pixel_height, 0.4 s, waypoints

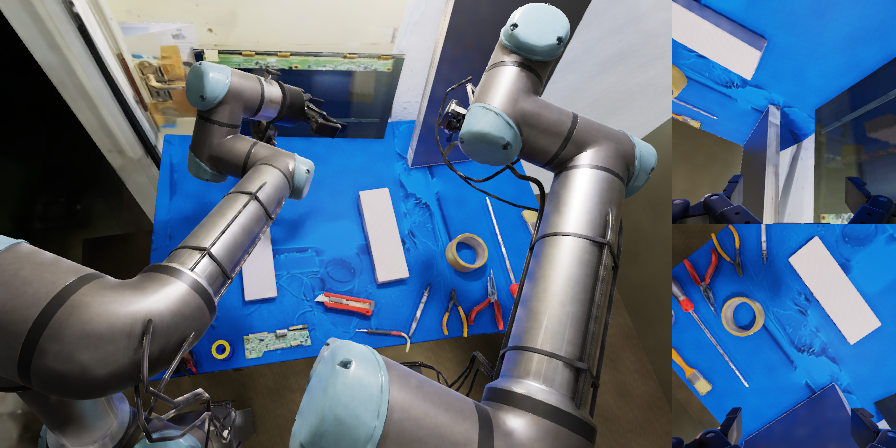R 327 645 438, 16 98 11, -89 9 45, 88. L 59 717 547, 73 61 32, -54 23 81, 87. Camera 983, 8 92 38, 100 -9 0

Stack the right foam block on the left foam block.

R411197188487447510499 L253132289494477507501
